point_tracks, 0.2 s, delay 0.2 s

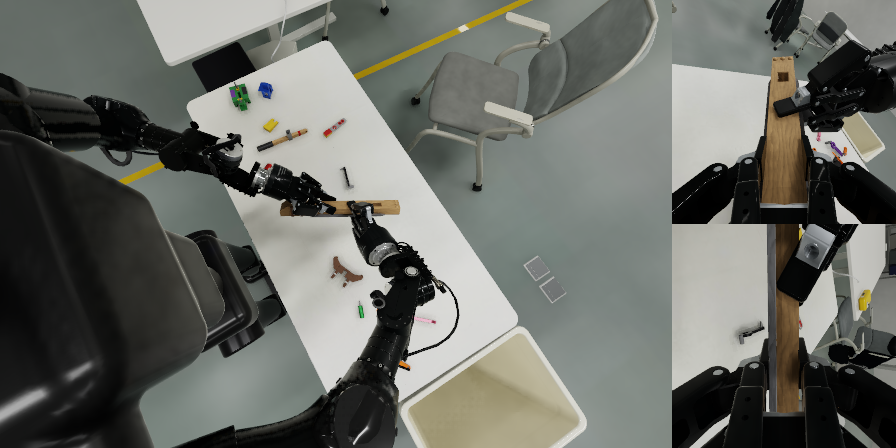R 40 -38 663, -34 -62 71, -1 -75 -66, 21. L -13 -47 658, 88 35 33, -1 70 -71, 35. Camera 846, 0 -23 -97
0: (373.7, 240.7, 0.578)
1: (351.9, 215.0, 0.676)
2: (352.4, 201.8, 0.649)
10: (284.9, 185.6, 0.619)
11: (330.5, 212.4, 0.639)
12: (331.1, 197.8, 0.678)

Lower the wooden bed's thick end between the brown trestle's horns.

0: (373.8, 240.7, 0.578)
1: (352.1, 213.3, 0.673)
2: (352.4, 204.1, 0.654)
10: (285.0, 185.4, 0.619)
11: (330.5, 214.3, 0.633)
12: (331.3, 195.8, 0.683)
